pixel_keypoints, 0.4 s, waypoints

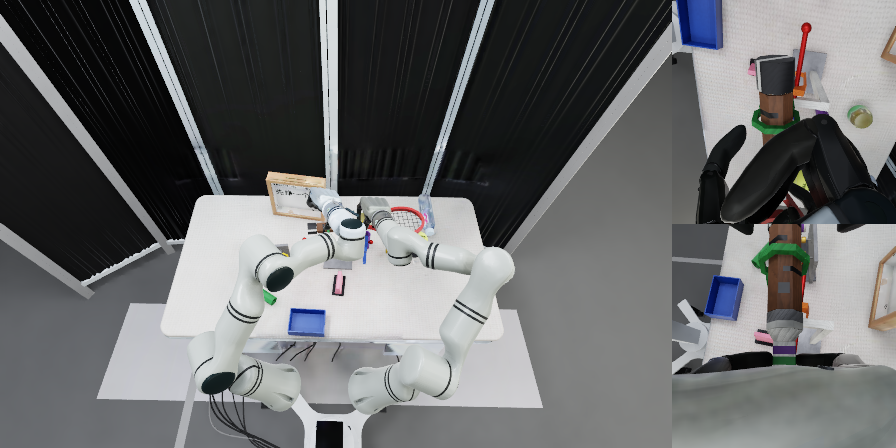R 73 2 1138, -56 53 63, -9 -80 60, 19, tips -15 98 107, -32 116 133, -29 87 77, -41 86 60, -60 81 54. L -34 -18 1109, 11 59 80, -8 -80 60, 68, tips 21 83 125, 43 139 142, 36 84 80, 49 85 63, 64 81 53. Camera 1255, -1 -56 -83

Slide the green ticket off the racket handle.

R548468500524504505522498495t500500500i500500500 L488455500491477502493514496t500500500i500500500
